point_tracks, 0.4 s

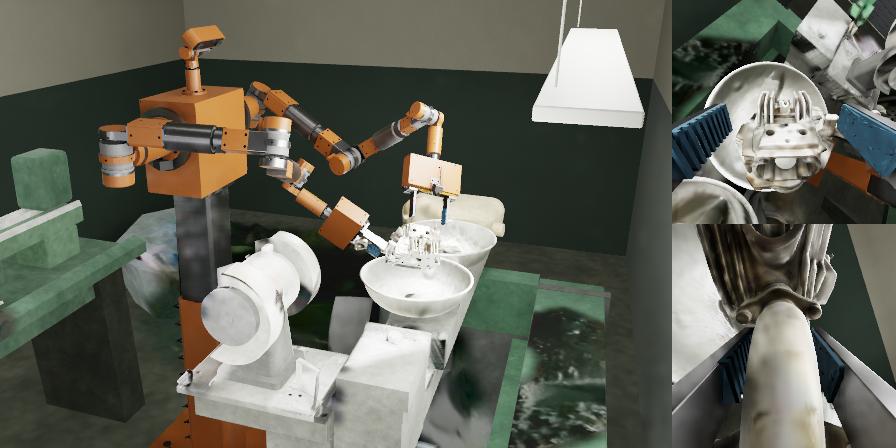R 113 66 1873, 82 57 2, 31 -42 -85, 40. L 252 -21 1878, -11 96 -27, -93 -19 -30, 88. Camera 880, 0 -94 -34
0: (341.4, 223.1, 1.871)
1: (373.9, 252.5, 1.899)
2: (381.9, 243.8, 1.848)
10: (431.9, 174.8, 1.910)
11: (410.8, 212.3, 1.862)
12: (446.3, 220.1, 1.894)

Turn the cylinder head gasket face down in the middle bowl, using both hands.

0: (347.5, 225.9, 1.876)
1: (378.5, 256.3, 1.893)
2: (379.8, 256.4, 1.873)
10: (432.0, 174.8, 1.910)
11: (410.8, 212.3, 1.862)
12: (446.4, 220.1, 1.894)
